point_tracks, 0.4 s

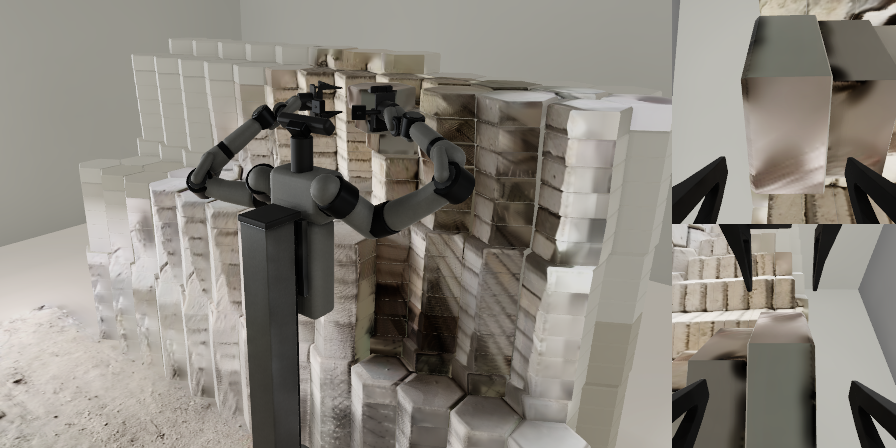R 108 -363 1894, -41 -31 86, 0 -94 -34, 89. L 10 -402 2000, 97 -10 24, 0 93 37, 74. Base. Camera 1740, 0 -94 -34
0: (390.3, 112.1, 1.791)
1: (370.9, 123.5, 1.912)
2: (371.7, 87.9, 1.875)
10: (302.9, 101.9, 1.971)
11: (339.1, 114.4, 2.018)
12: (339.1, 85.3, 1.983)
base: (0.000, 0.000, 0.000)

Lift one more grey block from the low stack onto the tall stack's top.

0: (390.2, 112.1, 1.791)
1: (370.8, 123.7, 1.913)
2: (371.6, 87.7, 1.875)
10: (290.9, 100.8, 1.989)
11: (327.7, 116.7, 2.027)
12: (327.6, 82.7, 1.987)
